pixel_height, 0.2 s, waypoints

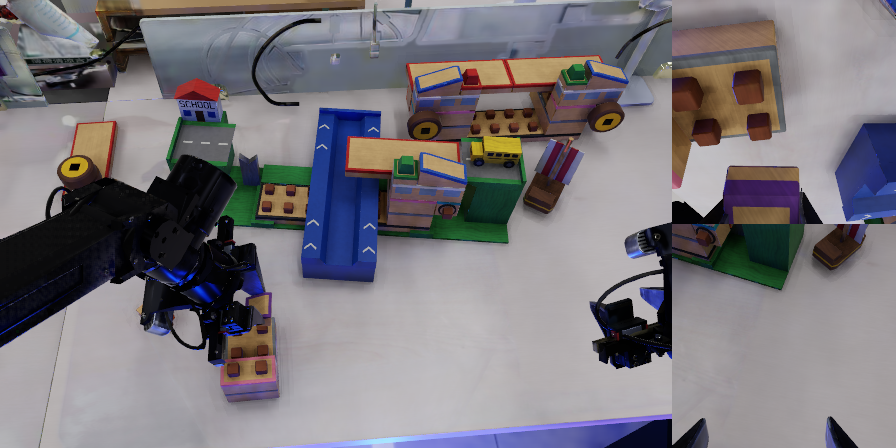R 307 532 266, -20 71 67, 96 0 28, 53. L -83 621 298, 41 91 9, -2 -9 100, 31. Camera 710, 1 83 56, 100 -1 0

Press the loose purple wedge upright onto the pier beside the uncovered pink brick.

R625302178500501500501 L258313079490492488469
